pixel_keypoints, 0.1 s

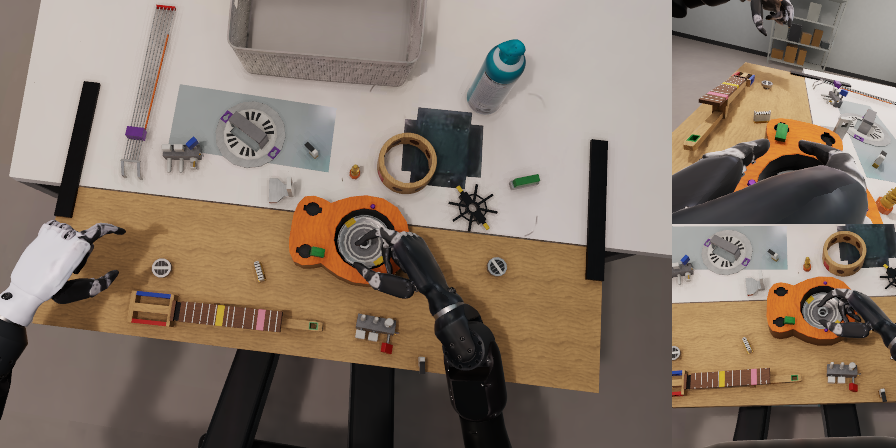R 36 48 946, -96 -6 26, 6 -100 0, 25, tips -17 93 168, -16 144 177, -33 104 137, -39 104 115, -53 104 115. L -332 48 878, 75 10 65, 33 -92 -24, 60, tips 41 96 150, 42 176 145, 50 116 106, 63 116 91, 86 113 82. Camera 1038, 0 -20 -98

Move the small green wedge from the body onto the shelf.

R590539502516563505516517507 L189526485283502496268575493
